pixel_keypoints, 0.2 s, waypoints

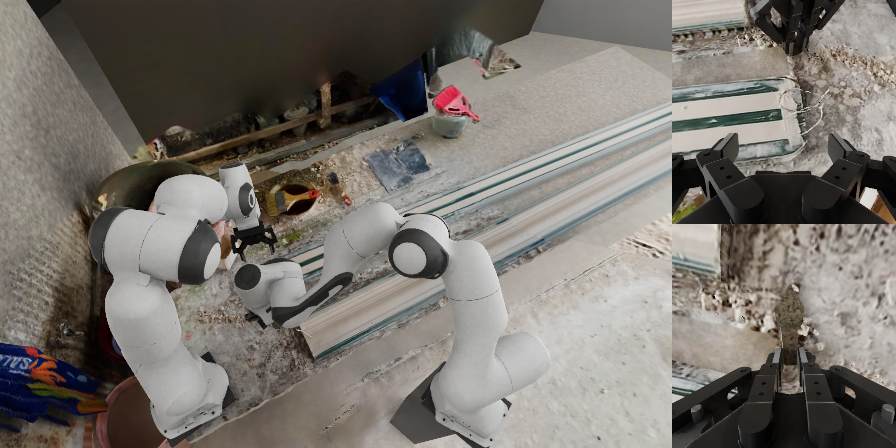R -228 290 1228, -1 48 88, -75 57 -32, 14. L -260 107 1248, 13 84 53, -95 25 -17, 85. Camera 1215, 0 -54 -84

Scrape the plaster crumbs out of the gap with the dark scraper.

R417620501425635498420641500 L414503500408554500438541500
